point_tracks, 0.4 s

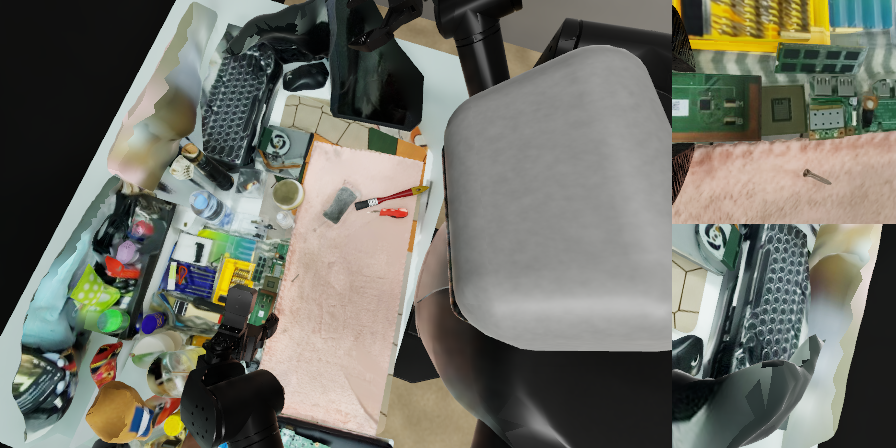R 20 -422 739, -81 14 57, -3 -98 19, 92. L -181 213 825, 10 -14 99, 96 26 -6, 47. Camera 866, 0 -20 -98
0: (396.3, -0.6, 0.670)
1: (346.5, 50.9, 0.728)
2: (344.5, 5.5, 0.749)
10: (242.4, 335.4, 0.707)
11: (274.1, 316.5, 0.823)
12: (247.5, 308.7, 0.827)

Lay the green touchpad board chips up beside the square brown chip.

10: (243.0, 335.3, 0.708)
11: (277.0, 317.3, 0.824)
12: (245.5, 307.9, 0.828)
